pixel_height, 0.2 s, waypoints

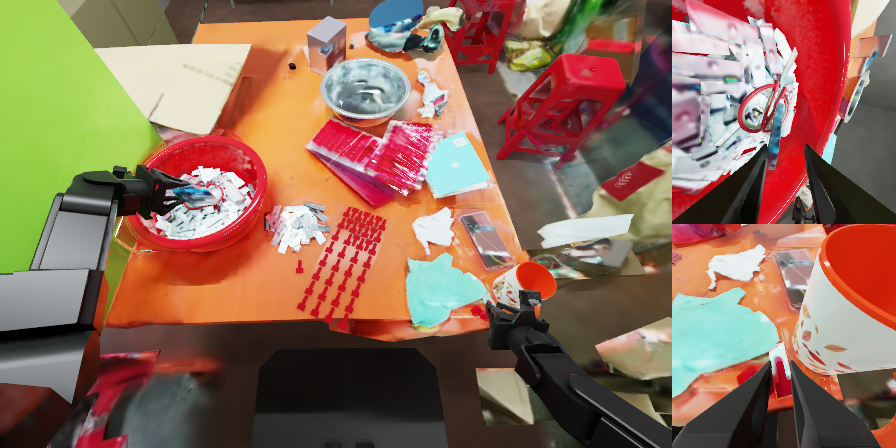R 351 627 135, 0 64 76, 100 -1 1, 21. L -376 520 387, 45 70 55, 42 -71 56, 41. Base. Camera 642, -1 87 49, 100 1 0

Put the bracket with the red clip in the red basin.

R496309020501499501498 L174188149501501501501 B500500500
